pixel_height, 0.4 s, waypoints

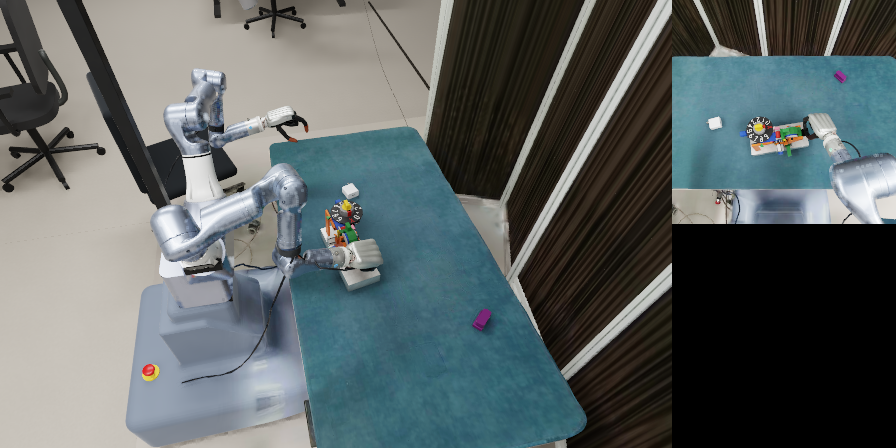R 58 999 755, -26 70 66, 93 1 36, 0, tips -16 102 95, -37 108 127, -34 77 77, -48 82 64, -65 80 58. L -139 917 1264, 67 69 -29, 74 -58 33, 45, tips -4 93 123, 12 128 148, 13 82 71, 32 78 72, 49 80 66. Camera 1142, -1 75 67, 100 1 0

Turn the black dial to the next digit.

R357256142500500500499t500500501i500499500m500500500 L307143228510522503504t500500500i500499500
